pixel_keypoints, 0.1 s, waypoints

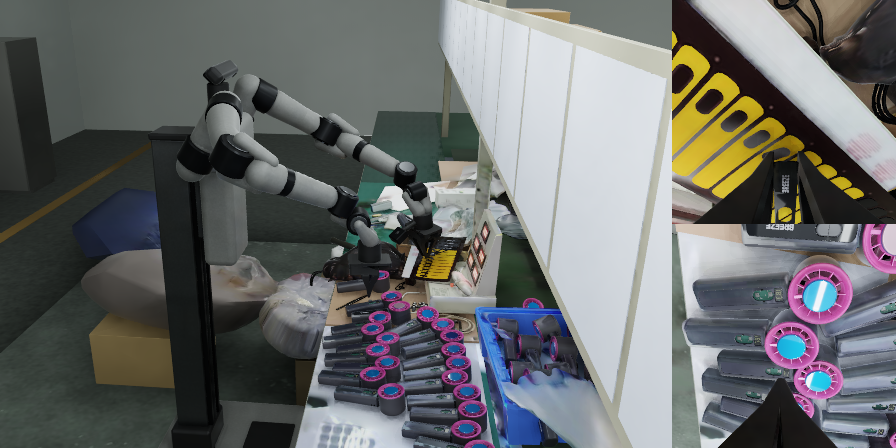R 81 169 1636, 0 94 33, 100 -1 4, 0. L 265 87 1962, 12 90 43, -50 -31 81, 15. Camera 851, 0 -94 -34

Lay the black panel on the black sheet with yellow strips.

R533533500527600501535600501 L585493498585545495591550499
